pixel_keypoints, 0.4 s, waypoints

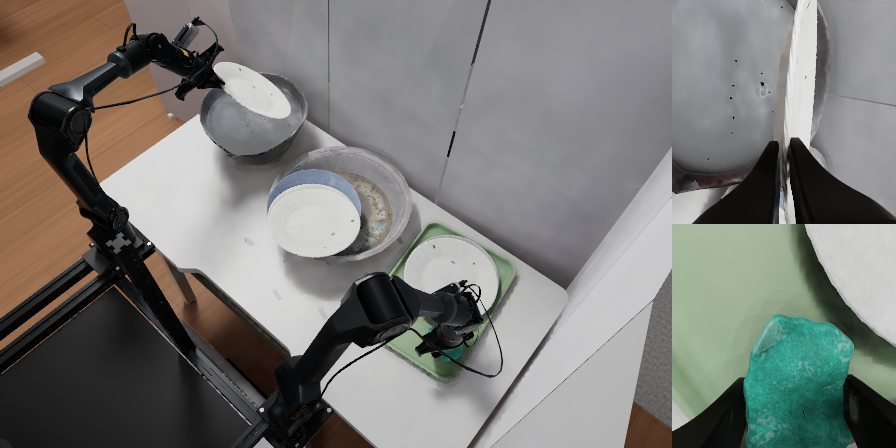R 246 273 1220, 0 47 88, 88 -41 22, 56. L -294 -356 1337, 49 12 87, 68 -67 -29, 6. Camera 1198, 0 -55 -83

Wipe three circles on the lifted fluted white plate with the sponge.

R613659507590691507611673505 L348263512384290512379299510
